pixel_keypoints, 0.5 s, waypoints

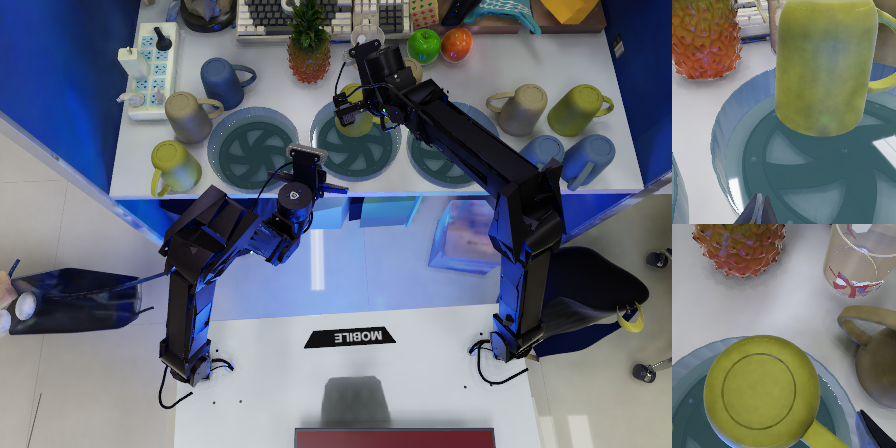R 55 -265 918, -29 -34 89, 90 -41 14, 87. L -39 -146 969, 26 -81 53, 96 23 -12, 0. Camera 925, 0 -32 -95

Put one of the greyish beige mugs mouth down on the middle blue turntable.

R598258498547278504596251503 L465466503487406506478402506
